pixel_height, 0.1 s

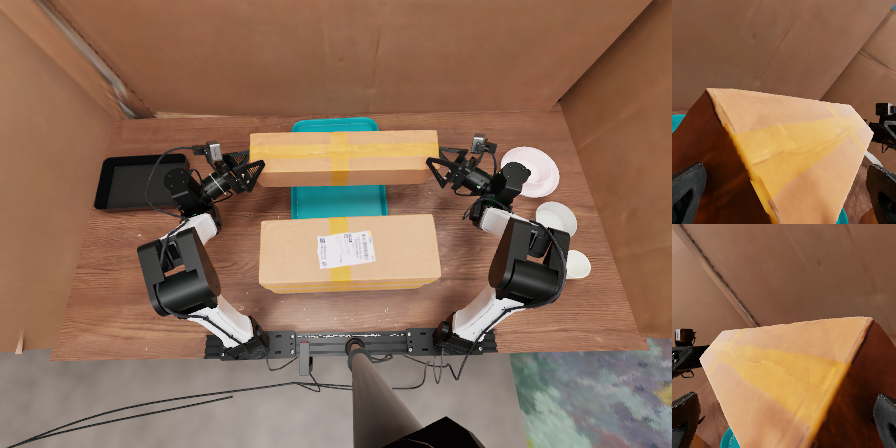R 258 687 431, -81 -1 59, 49 56 67, 94. L -218 685 421, 77 -1 64, 53 -54 -65, 94. Camera 900, 0 94 33, 100 1 0

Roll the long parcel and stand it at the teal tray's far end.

R429160225503488499499 L262164224500511500500
